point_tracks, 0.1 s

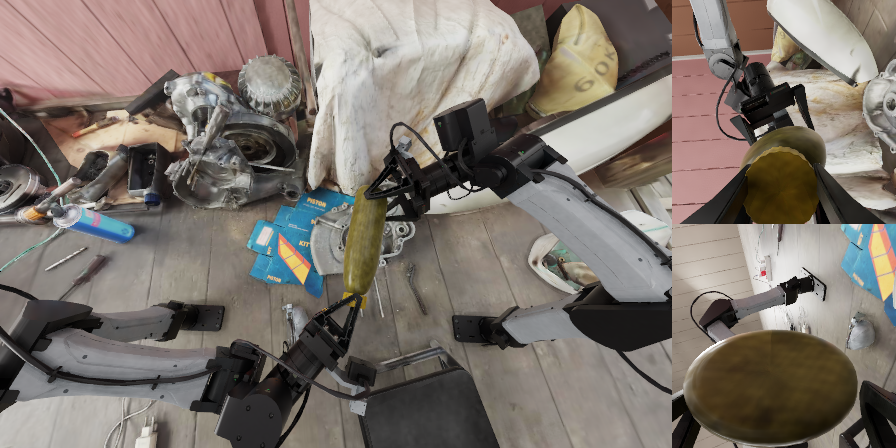R 81 -36 424, -89 41 20, 36 37 85, 98. L 28 131 369, 67 -70 25, -3 31 95, 38. Camera 704, 0 -34 -94
0: (439.2, 177.2, 0.401)
1: (371.1, 189.7, 0.374)
2: (383.4, 217.6, 0.475)
10: (301.9, 363.8, 0.339)
11: (351.3, 302.1, 0.396)
12: (355.0, 303.1, 0.341)

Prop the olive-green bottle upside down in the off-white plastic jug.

0: (437.0, 181.3, 0.395)
1: (367.5, 194.4, 0.368)
2: (380.9, 221.4, 0.469)
10: (301.7, 363.9, 0.339)
11: (353.2, 303.5, 0.377)
12: (354.7, 304.0, 0.358)
